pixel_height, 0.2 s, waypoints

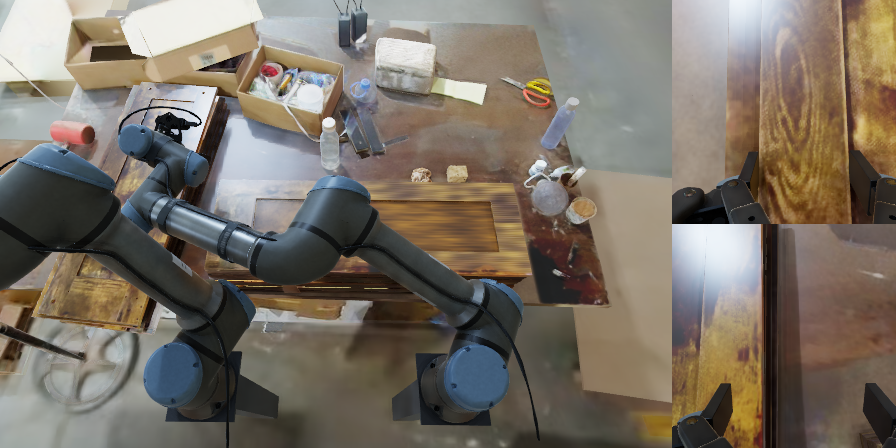R -444 996 729, 6 88 47, 99 1 -15, 87. L -735 1048 599, 4 92 39, 99 0 -10, 62. Camera 1174, -1 89 46, 100 2 0

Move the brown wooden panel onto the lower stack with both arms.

R193160183500500500501 L091208126500499500460
